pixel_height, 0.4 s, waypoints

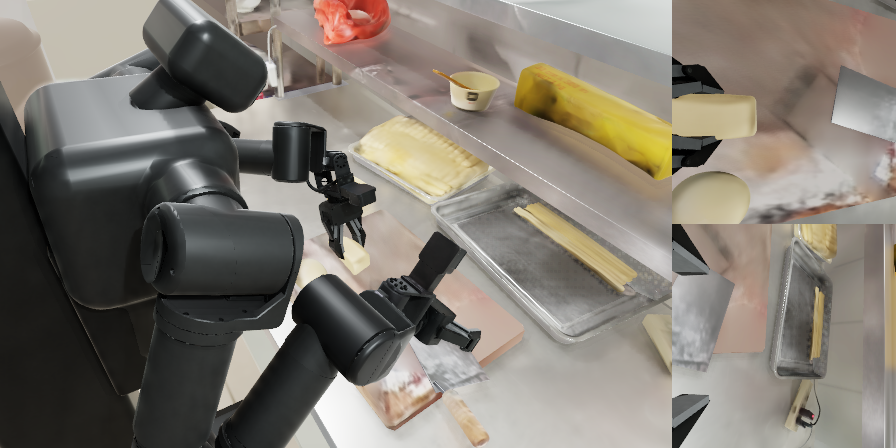R 192 626 535, 63 59 51, 62 1 -79, 107. L 32 746 828, 22 92 -33, -83 0 -55, 40. Camera 818, 0 63 78, 100 0 0

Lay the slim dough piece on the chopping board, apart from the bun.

L350254060500500500488
